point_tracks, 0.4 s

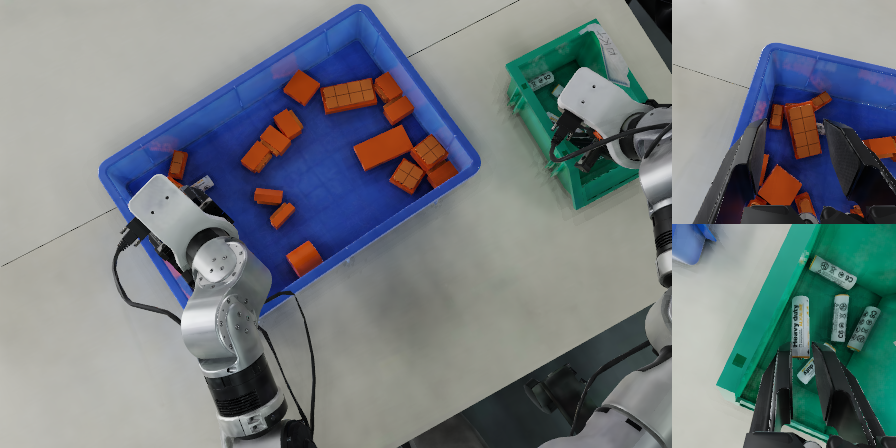R 279 -104 1008, -32 -14 94, 58 -81 8, 14. L -183 -20 961, -50 -41 76, 70 -71 8, 44. Camera 1017, 0 -22 -98
0: (646.5, 138.5, 0.895)
1: (570.5, 145.5, 1.006)
2: (586.8, 122.1, 1.009)
10: (212.2, 252.8, 0.869)
11: (189.9, 184.9, 0.964)
12: (148.0, 226.5, 0.958)

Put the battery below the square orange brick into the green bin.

0: (645.9, 146.8, 0.911)
1: (577.3, 149.2, 1.024)
2: (587.0, 135.5, 1.026)
10: (229.5, 238.9, 0.879)
11: (199.7, 177.4, 0.973)
12: (158.4, 218.2, 0.963)
